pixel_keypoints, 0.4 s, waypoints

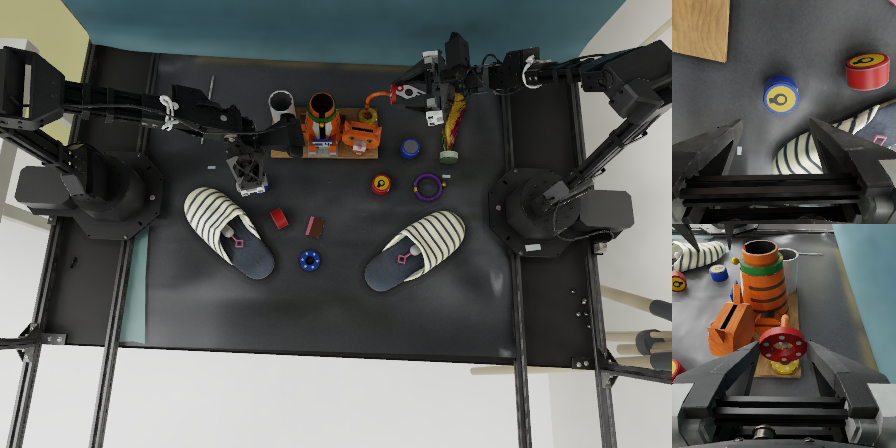R 132 -281 919, -95 8 29, -1 -97 23, 43. L -180 -114 914, -1 25 97, 22 95 -24, 62. Camera 943, 1 -23 -97

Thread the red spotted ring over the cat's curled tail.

R603277461549318492548286490 L406386500420449499414393501
